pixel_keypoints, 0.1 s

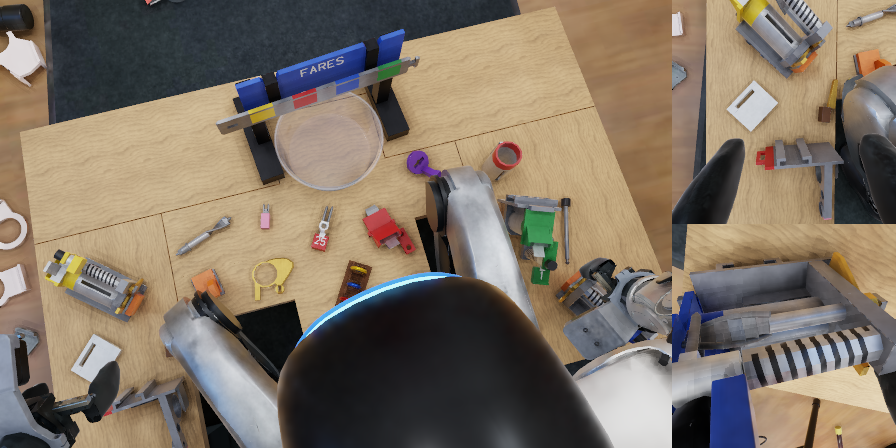R 372 88 695, 16 4 99, -62 -78 13, 72. L -291 178 572, -6 -30 95, 97 -25 -1, 71. Camera 942, 0 -22 -97

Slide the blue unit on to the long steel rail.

R814625500799653497754577501 L184853500278724500204751500
